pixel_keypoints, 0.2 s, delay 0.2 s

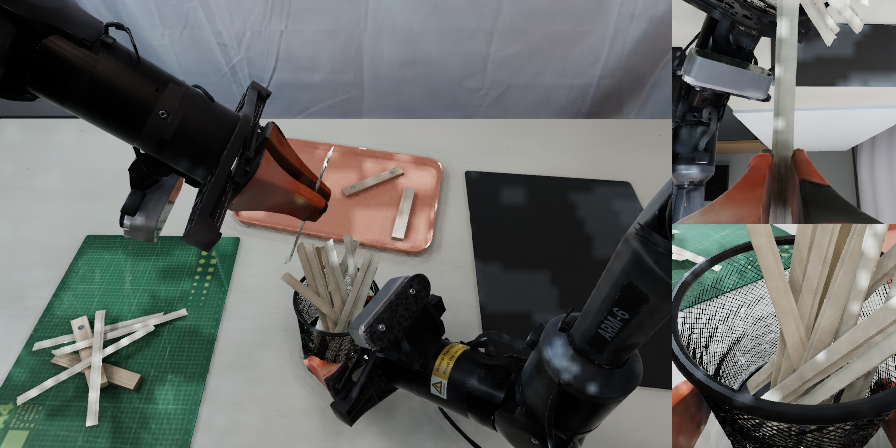R 10 121 506, -68 -9 73, 64 -55 54, 87. L -22 -19 368, 81 45 38, 11 -74 66, 6. Camera 483, -1 -70 -72

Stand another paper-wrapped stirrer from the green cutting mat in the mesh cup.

R599714500480710505535621496 L384461678506524631508544639
